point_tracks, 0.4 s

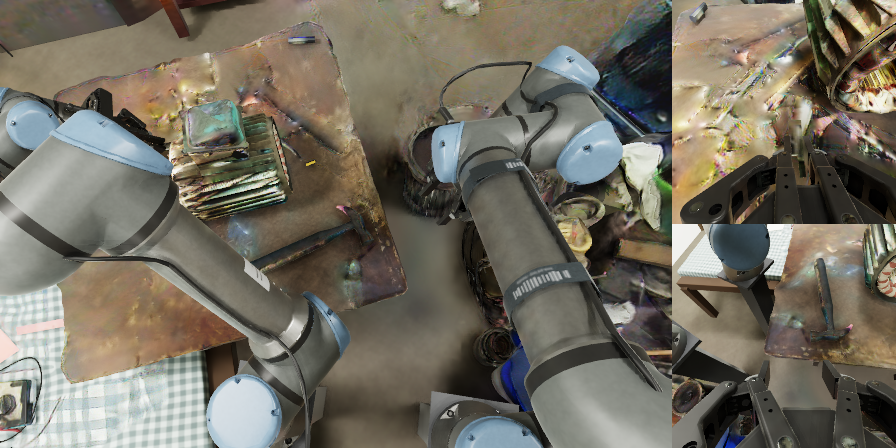R 175 -31 844, -48 59 65, -40 -81 44, 60. L -400 -179 1068, 71 11 70, 20 92 -34, 16. Camera 975, -8 -32 -94
0: (479.7, 161.3, 0.767)
1: (445.3, 224.8, 0.827)
2: (423.3, 189.5, 0.861)
10: (102.8, 132.0, 0.984)
11: (159.2, 151.7, 1.062)
12: (158.1, 138.1, 1.074)

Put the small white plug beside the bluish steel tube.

0: (479.8, 161.2, 0.767)
1: (445.3, 224.8, 0.827)
2: (423.3, 189.5, 0.862)
10: (154.2, 92.8, 1.005)
11: (205.4, 114.1, 1.083)
12: (205.1, 106.7, 1.090)
